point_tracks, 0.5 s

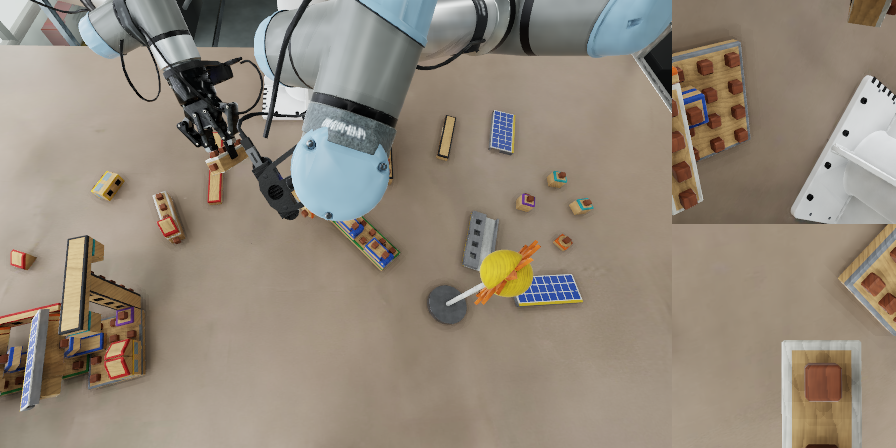R -230 -144 647, 32 86 39, 92 -19 -34, 32. L -11 -130 532, -6 -31 95, -48 -82 -29, 31. Camera 697, 5 -43 -90
0: (197.1, 96.1, 0.599)
1: (215.8, 158.3, 0.655)
2: (235.9, 151.7, 0.638)
10: (333.1, 154.5, 0.418)
11: (322.4, 134.6, 0.525)
12: (336.9, 161.1, 0.540)

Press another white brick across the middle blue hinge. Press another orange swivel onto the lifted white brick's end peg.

0: (265.9, 87.7, 0.591)
1: (294.1, 146.8, 0.632)
2: (302.6, 142.0, 0.629)
10: (322.0, 154.4, 0.425)
11: (318.3, 140.0, 0.535)
12: (324.0, 150.3, 0.541)
